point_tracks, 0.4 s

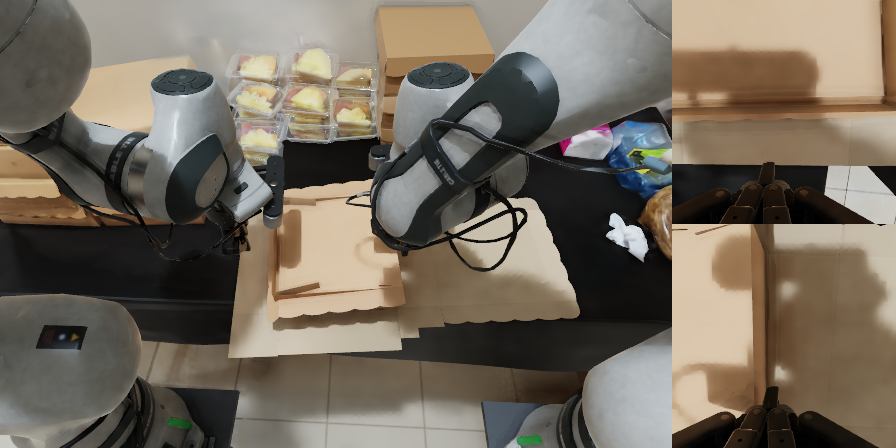R 122 44 753, 2 60 80, 100 -7 2, 0. L -168 39 766, 2 58 81, 4 81 -58, 0. Camera 724, -3 -59 -81
0: (412.7, 205.6, 0.657)
1: (399.0, 248.9, 0.752)
2: (410.2, 248.1, 0.753)
10: (228.0, 204.9, 0.668)
11: (242.8, 250.4, 0.760)
12: (243.7, 241.1, 0.772)

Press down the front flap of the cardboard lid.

0: (406.3, 207.1, 0.659)
1: (393.4, 249.0, 0.756)
2: (404.6, 248.4, 0.756)
10: (234.1, 211.9, 0.692)
11: (248.2, 255.9, 0.783)
12: (248.9, 246.9, 0.795)
